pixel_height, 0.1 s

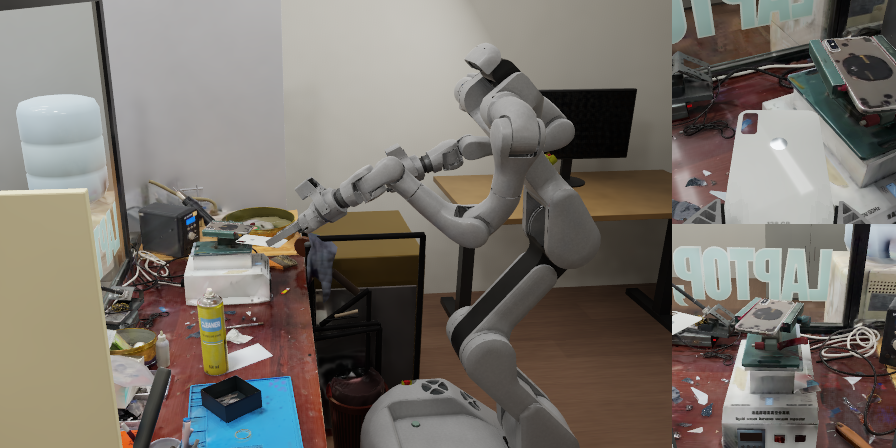R 49 630 2001, -93 37 -9, -11 -2 99, 119. L -171 687 1765, -76 58 29, 36 0 93, 60. Camera 949, 0 34 94, 100 0 0

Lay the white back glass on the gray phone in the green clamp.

R351194319500500500499 L270233265501497501496
